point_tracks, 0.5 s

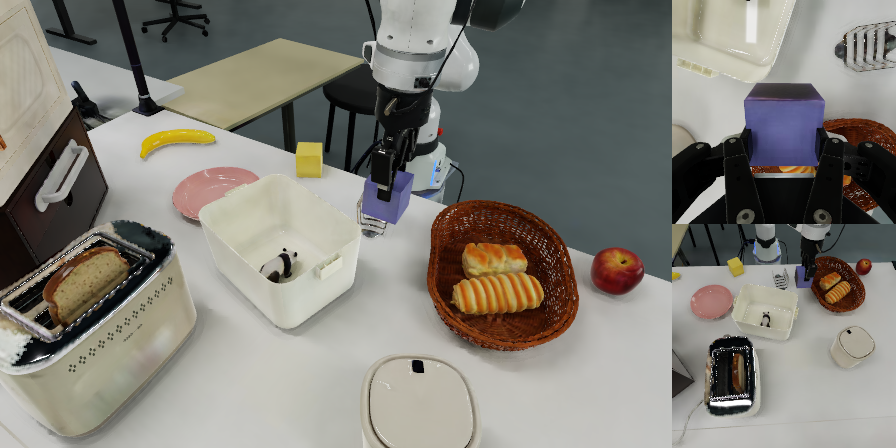R 86 -60 708, -4 77 64, 45 -55 70, 54. Camera 626, 0 -76 -65
0: (401.6, 114.6, 0.631)
1: (382.4, 197.9, 0.682)
2: (399.7, 174.3, 0.733)

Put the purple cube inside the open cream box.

0: (349.7, 98.8, 0.597)
1: (341.8, 180.4, 0.663)
2: (354.6, 170.1, 0.684)
